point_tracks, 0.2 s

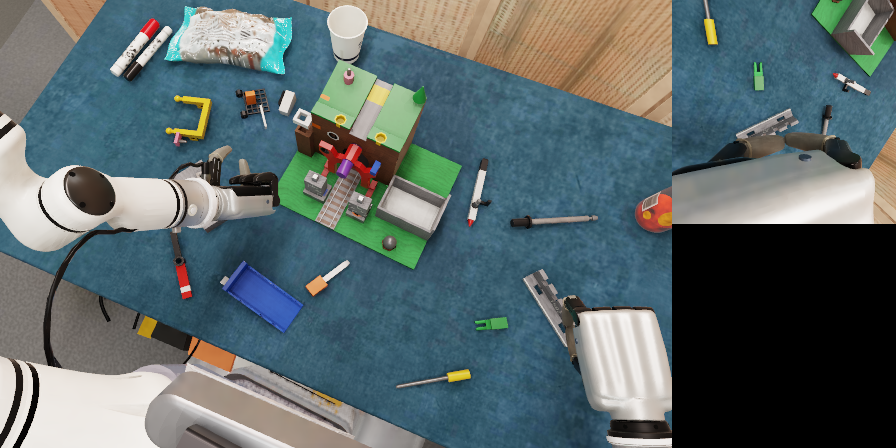R 297 129 569, -5 -8 100, -13 -99 -8, 0, tips -4 84 121, -1 110 126, -9 86 77, -27 86 72, -46 90 69. L -156 -104 687, -10 -85 51, 45 42 79, 26, tips -2 71 134, 0 121 141, 10 86 85, 28 87 81, 46 93 78. Camera 767, 0 -30 -95
0: (635.7, 360.6, 0.449)
1: (568.4, 332.3, 0.570)
2: (567.1, 317.2, 0.568)
3: (-0.004, 0.084, 0.121)
4: (-0.001, 0.110, 0.126)
5: (-0.009, 0.086, 0.077)
6: (-0.027, 0.086, 0.072)
7: (-0.046, 0.090, 0.069)
10: (233.3, 222.5, 0.625)
11: (244.1, 164.3, 0.705)
12: (225.7, 148.3, 0.669)
13: (-0.002, 0.071, 0.134)
14: (0.000, 0.121, 0.141)
15: (0.010, 0.086, 0.085)
16: (0.028, 0.087, 0.081)
17: (0.046, 0.093, 0.078)

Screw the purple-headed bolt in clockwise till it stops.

0: (635.5, 360.6, 0.449)
1: (568.2, 332.3, 0.570)
2: (566.9, 317.2, 0.568)
10: (228.3, 215.5, 0.632)
11: (233.2, 160.2, 0.714)
12: (207.9, 145.1, 0.674)
13: (-0.002, 0.072, 0.134)
14: (0.000, 0.120, 0.141)
